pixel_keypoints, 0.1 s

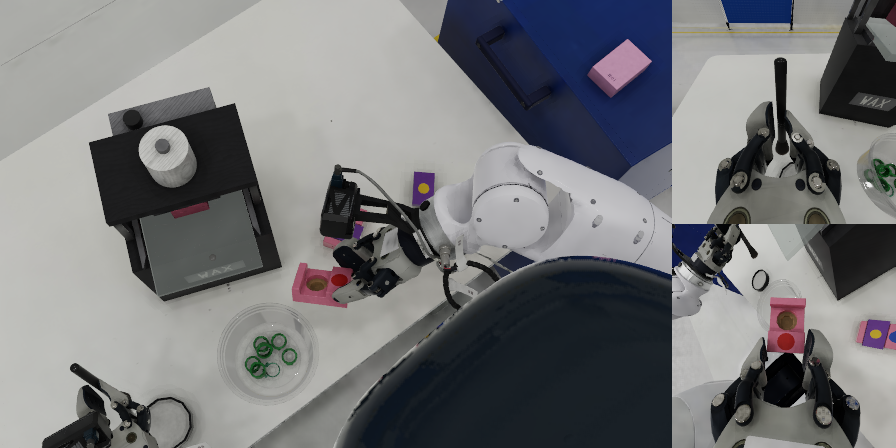R 11 71 896, -72 43 55, 15 -68 72, 48. L -300 208 903, -49 -75 45, 87 -48 13, 10. Camera 1052, 0 -31 -95

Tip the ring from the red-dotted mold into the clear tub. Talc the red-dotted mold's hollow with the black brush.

R609508543539588558537540533 L342893520316782500301792502
